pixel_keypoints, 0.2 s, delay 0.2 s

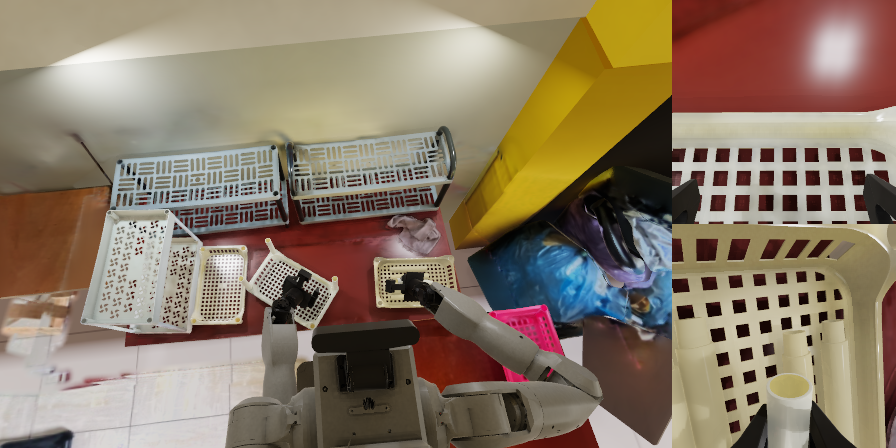R 248 212 1390, -26 -6 96, 9 -99 -4, 19. L -107 225 1401, 36 -28 89, 86 47 -20, 87. Camera 1431, -1 -39 -92

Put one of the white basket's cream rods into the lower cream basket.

R582597500566598500567573500 L456612500485602499458578501
